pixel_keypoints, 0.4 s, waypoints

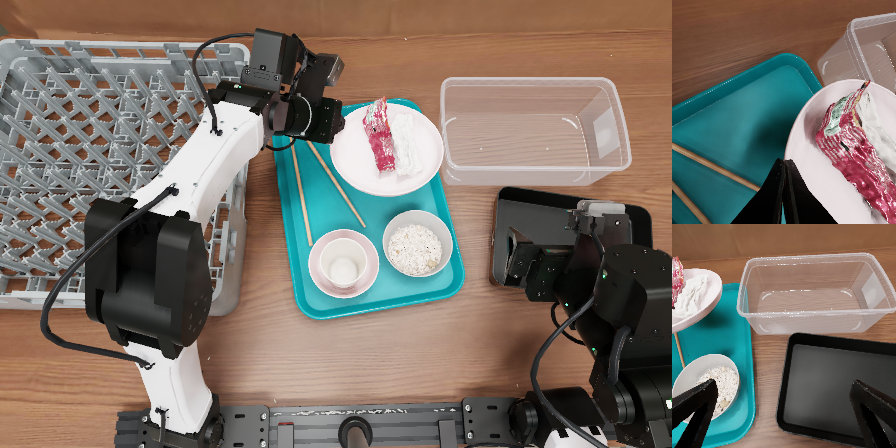R 285 18 602, 0 -57 82, 100 2 2, 94. L 5 -169 751, 58 -8 81, 79 28 -54, 4. Camera 790, -1 -33 -95

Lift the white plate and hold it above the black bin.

R752569432662499464750497459 L478353394531362410521359407
